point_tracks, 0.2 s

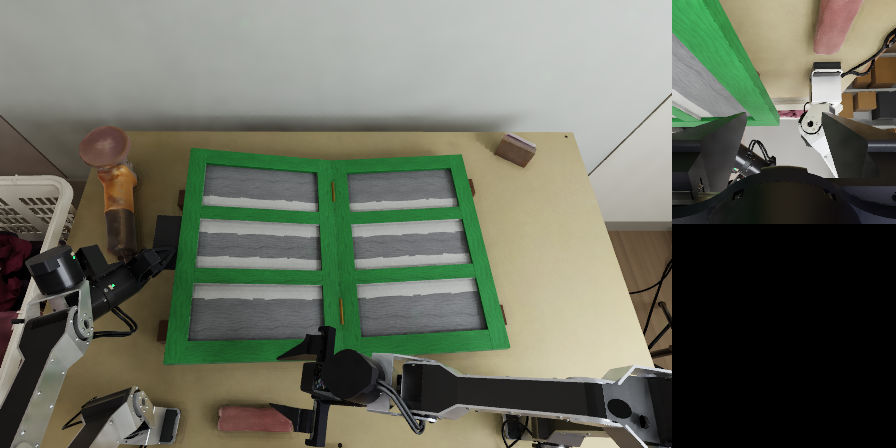R -89 251 632, -84 17 51, -10 89 -45, 65. L -322 61 743, 37 -39 84, -71 47 53, 39. Camera 810, 1 -45 -89
0: (344.3, 384.1, 0.571)
1: (284.4, 353.7, 0.652)
2: (275.9, 410.5, 0.613)
10: (109.9, 289.9, 0.642)
11: (157.3, 262.7, 0.758)
12: (172.3, 249.5, 0.727)

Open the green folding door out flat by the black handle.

0: (328.8, 389.1, 0.585)
1: (271.3, 364.5, 0.666)
2: (267.1, 421.4, 0.627)
10: (117.3, 296.7, 0.685)
11: (163.6, 272.5, 0.802)
12: (176.4, 258.9, 0.770)
